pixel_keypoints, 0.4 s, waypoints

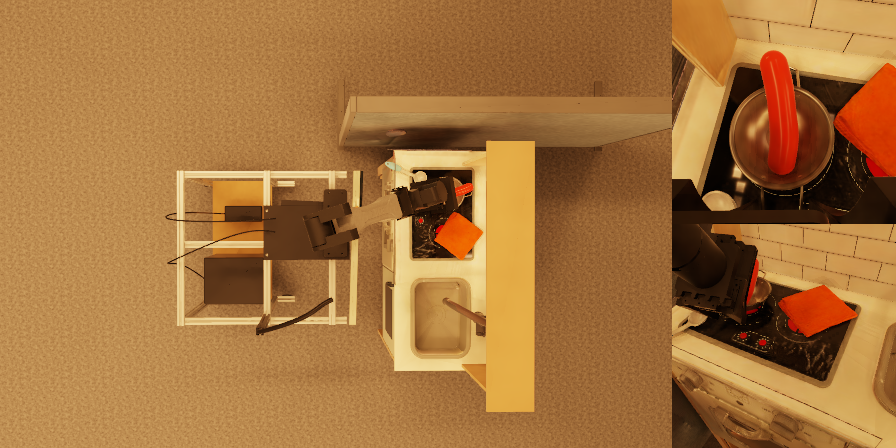R 261 -77 1989, 54 -11 83, 18 98 2, 47. Camera 2009, 3 1 -100

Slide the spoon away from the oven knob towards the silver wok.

R566459477584438479587477479
